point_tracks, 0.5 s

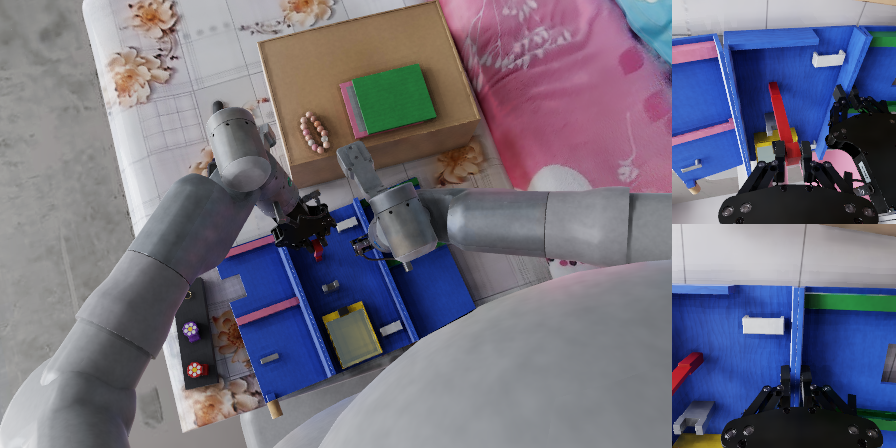R 62 27 1026, -8 11 99, 92 -38 12, 9. L -32 26 940, 32 44 84, 89 -44 -11, 14. Camera 1026, 0 -26 -96
0: (386.0, 233.7, 0.907)
1: (365.8, 244.0, 1.024)
2: (382.2, 237.0, 1.028)
10: (283.9, 204.1, 0.839)
11: (325.1, 236.1, 0.939)
12: (304.7, 246.2, 0.942)

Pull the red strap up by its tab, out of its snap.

0: (385.8, 235.2, 0.906)
1: (368.2, 244.7, 1.024)
2: (379.3, 239.9, 1.026)
10: (282.4, 204.3, 0.842)
11: (327.3, 235.3, 0.940)
12: (298.9, 249.3, 0.945)
